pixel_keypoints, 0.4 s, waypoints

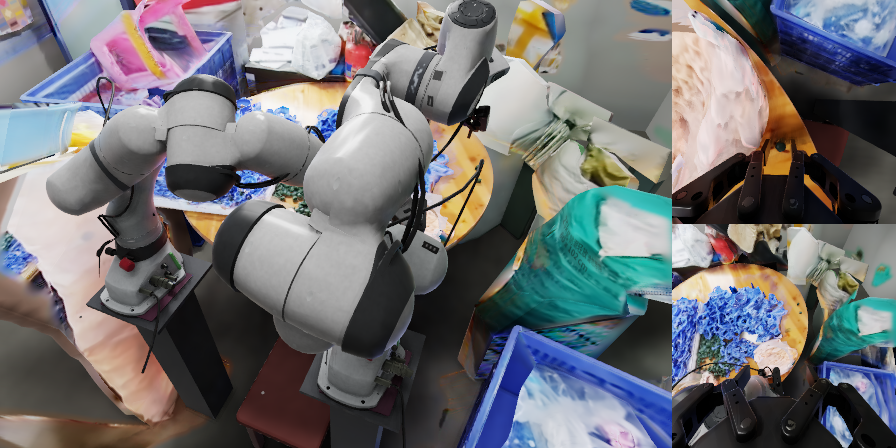R 252 -210 936, 16 28 95, 93 27 -24, 88. L 142 78 1198, 0 71 71, -19 69 -69, 36. Camera 920, 0 -71 -71

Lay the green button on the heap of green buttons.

L554496500549545510550537489
